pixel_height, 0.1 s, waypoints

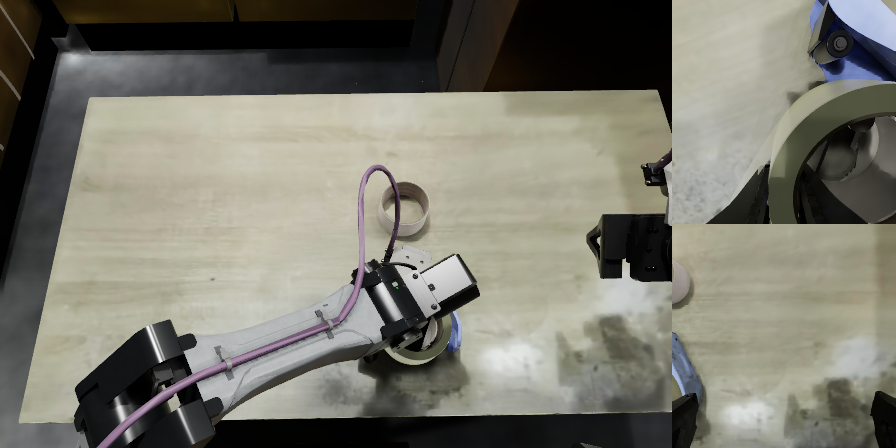R 347 555 221, -3 88 47, 100 2 2, 89. L 76 745 178, 8 96 25, 94 1 -34, 14. Camera 818, 0 92 40, 100 0 0

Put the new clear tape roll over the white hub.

R634239263500500501501 L389322053497481500486
